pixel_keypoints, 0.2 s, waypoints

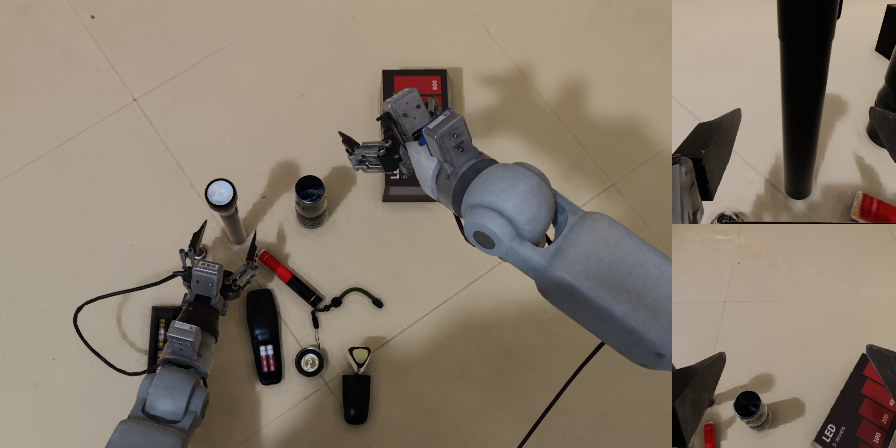R 42 -144 1167, -48 -43 76, 80 -58 17, 91. L -169 8 1412, 22 -83 51, 97 21 -6, 80. Camera 1460, 0 -27 -96

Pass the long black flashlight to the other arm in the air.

R581387500500371500563304500 L375598504424511504367493503
